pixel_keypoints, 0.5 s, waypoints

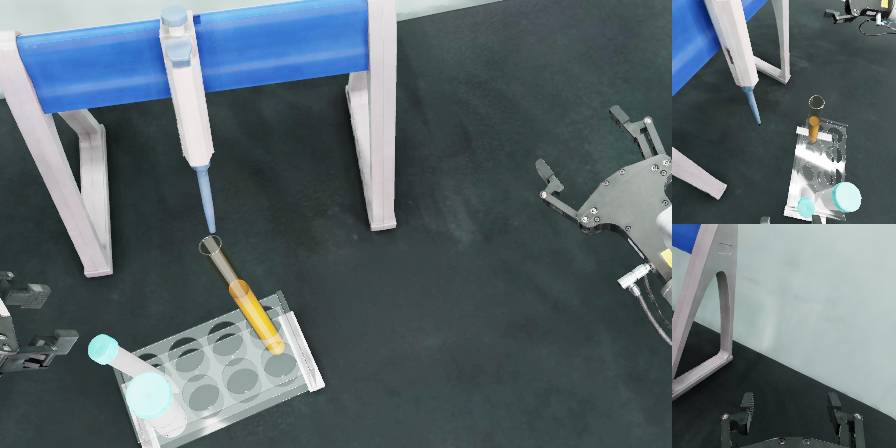R 215 -65 735, -50 -76 42, 81 -58 -10, 70. L -219 70 632, 55 9 83, 60 65 -47, 41. Camera 775, 0 -41 -91

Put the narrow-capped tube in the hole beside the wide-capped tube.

L096628505215709494190630500
